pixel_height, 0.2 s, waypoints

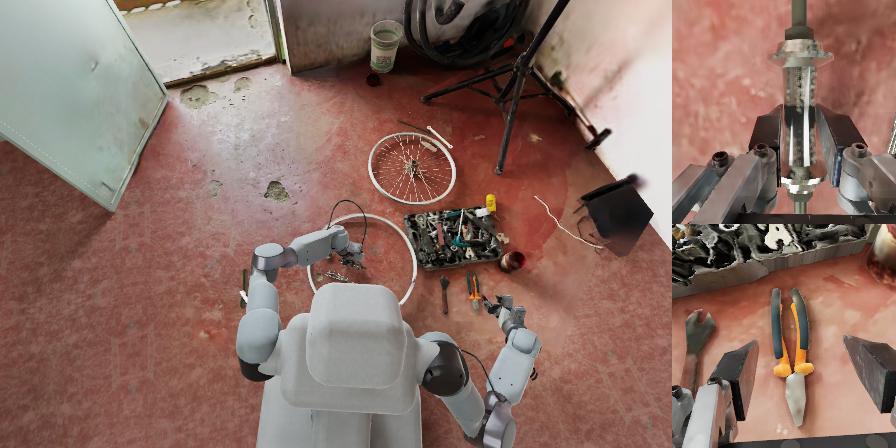R 667 1404 273, 4 73 68, 100 0 -6, 58. L 86 1523 453, 27 96 -9, -31 0 -95, 21. Camera 1557, 0 92 40, 100 0 0

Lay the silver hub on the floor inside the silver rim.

R490296153500500500500 L353265028500500500479
